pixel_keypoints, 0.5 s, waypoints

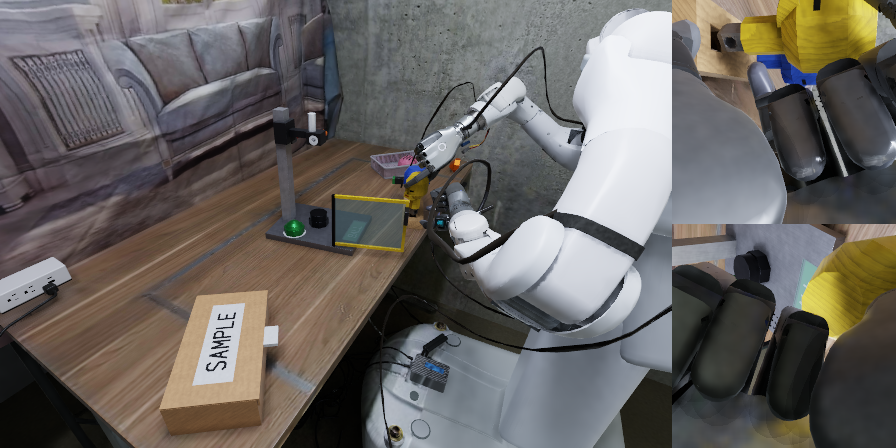R 232 -128 996, -43 42 80, 82 -20 54, 66, tips -51 -123 237, -50 -207 237, -13 -141 136, 7 -140 130, 21 -146 122. L 245 -26 943, -67 3 74, 47 -77 45, 37, tips -62 147 220, -61 193 220, -25 149 130, -6 151 126, 10 156 118. Camera 546, 0 -86 -51

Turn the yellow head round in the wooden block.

R611391528575433513581428499 L631483500594472502585499498t500500500i500499500
